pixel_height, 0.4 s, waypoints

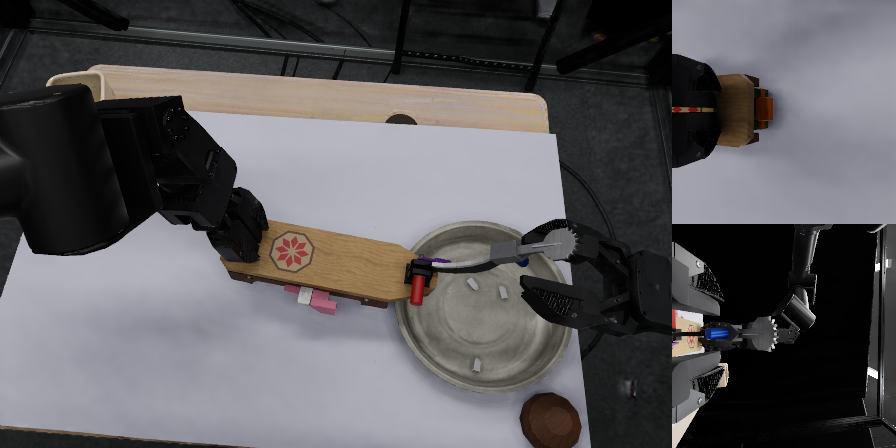R 210 548 201, -95 -27 17, 18 1 98, 37. L -106 638 264, 31 95 -6, 20 0 98, 4. Camera 759, 0 91 41, 100 0 0

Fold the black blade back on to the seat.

R519258217500499500499 L252242117500500501501
